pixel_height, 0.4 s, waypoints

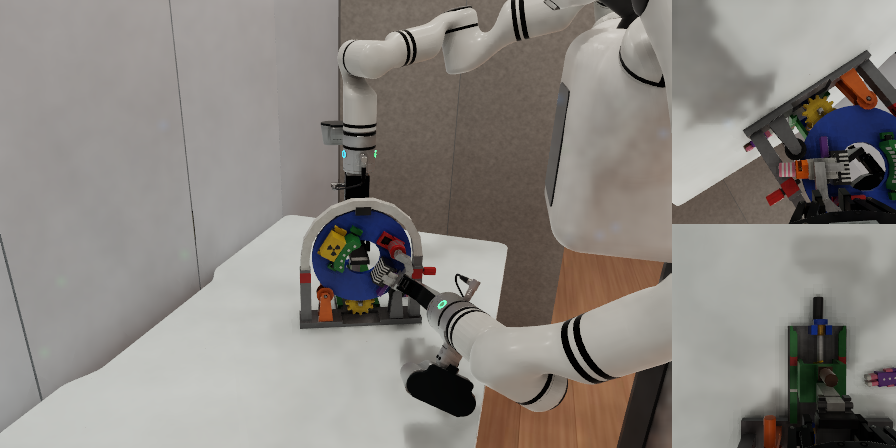R 36 392 894, -1 100 -2, 100 1 8, 42. L 122 394 739, -19 21 96, -86 -51 -6, 20. Camera 515, 0 37 93, 100 0 0

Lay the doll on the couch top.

R356223164500500500499 L413284121500500500499
